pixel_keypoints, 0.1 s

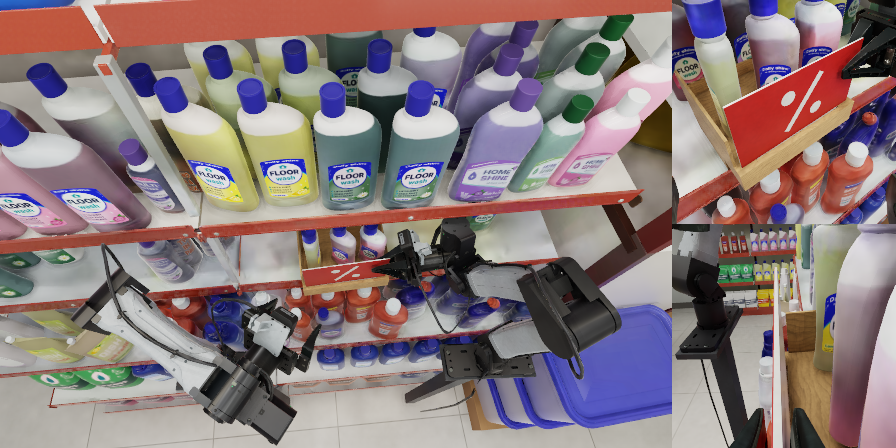R 93 95 866, -99 15 4, -11 -85 51, 14. L -80 179 738, 47 -54 70, 87 44 -24, 97. Camera 959, -1 -48 -88

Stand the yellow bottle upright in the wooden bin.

R611548493558570492556545495 L421714500485663499433616501
